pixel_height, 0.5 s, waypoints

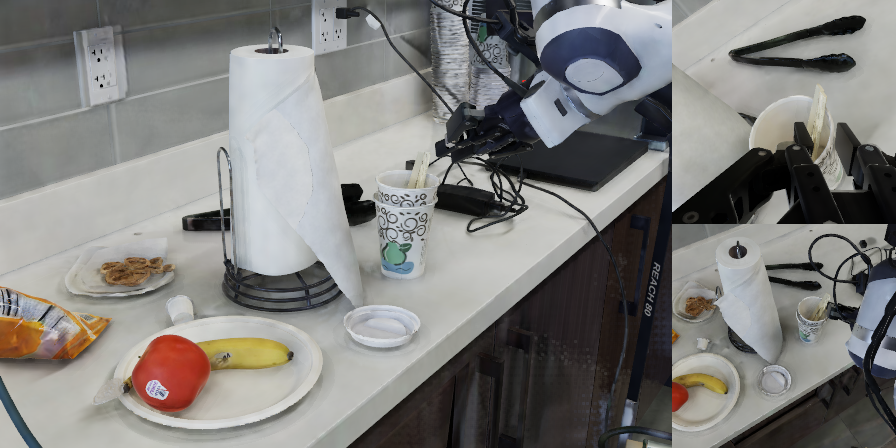R 155 317 1084, -64 54 55, 77 42 49, 28. Camera 499, 0 36 93, 100 0 0

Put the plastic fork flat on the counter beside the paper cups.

R433158162502501499501
